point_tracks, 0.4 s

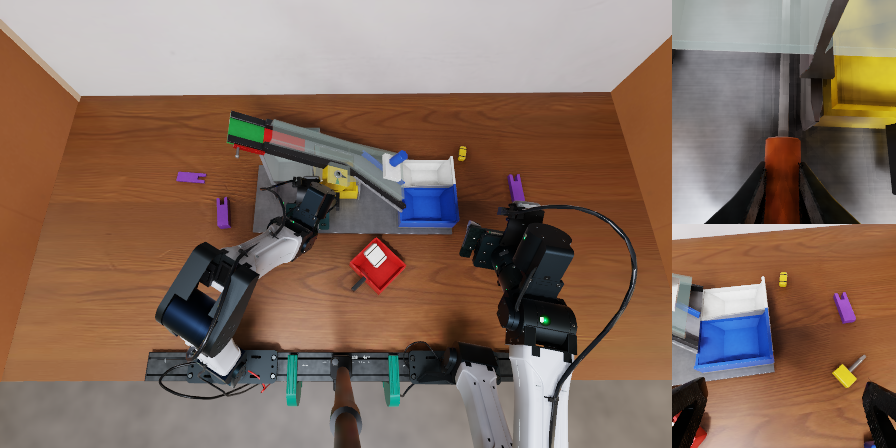R 310 13 685, 14 -50 86, 98 17 -6, 96. L -67 -46 916, 0 -33 94, 100 0 0, 20. Camera 891, -1 -32 -95
0: (513.4, 268.0, 0.582)
1: (465.6, 225.7, 0.689)
2: (525.8, 235.9, 0.681)
10: (306.7, 221.4, 0.803)
11: (317.9, 206.5, 0.916)
12: (302.5, 206.5, 0.916)

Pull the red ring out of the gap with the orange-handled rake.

0: (513.4, 267.9, 0.582)
1: (465.6, 225.7, 0.689)
2: (525.8, 235.9, 0.681)
10: (307.3, 222.0, 0.804)
11: (318.2, 207.7, 0.917)
12: (304.2, 207.5, 0.918)
